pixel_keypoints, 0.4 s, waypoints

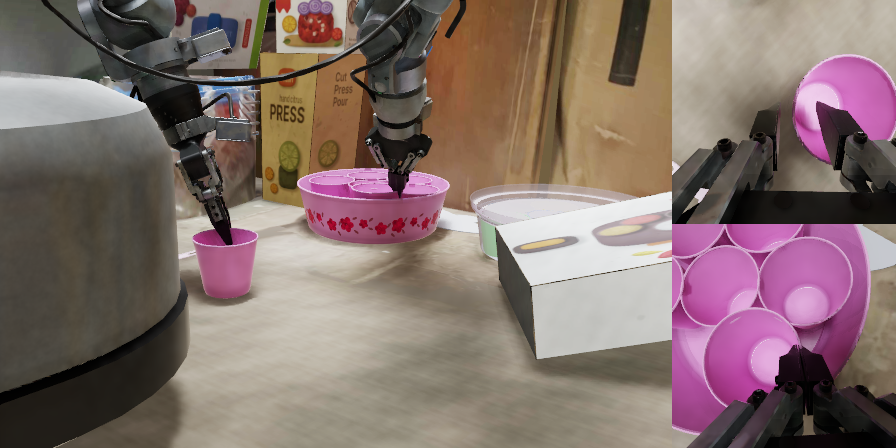R 96 -45 981, 8 69 72, 91 25 -34, 2. L -137 14 806, 35 92 16, 11 13 -99, 28. Camera 291, 1 -96 -26

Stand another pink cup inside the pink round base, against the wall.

R561373501558464500568468502 L356383501391521498393512504
